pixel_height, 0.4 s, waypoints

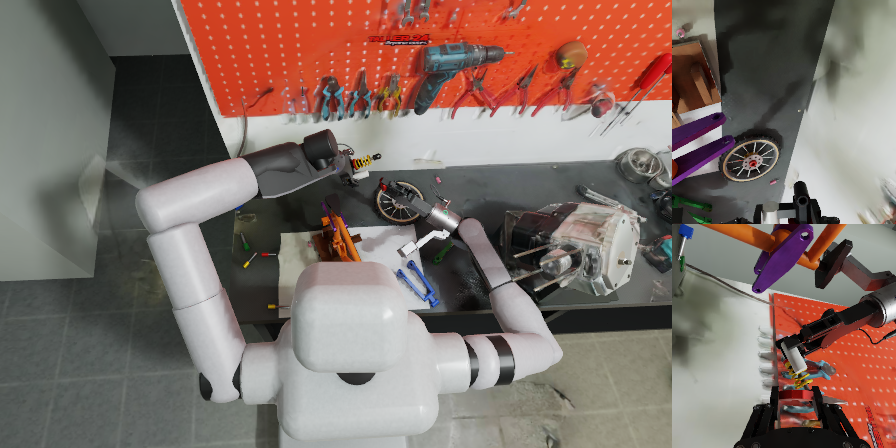R 136 919 611, -85 -24 47, 10 -95 -31, 34. L 47 898 640, 34 84 42, -24 -35 90, 50. Camera 1152, 1 88 47, 100 -1 0

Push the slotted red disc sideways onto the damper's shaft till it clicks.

R380175255511508473486 L352171254500500500487
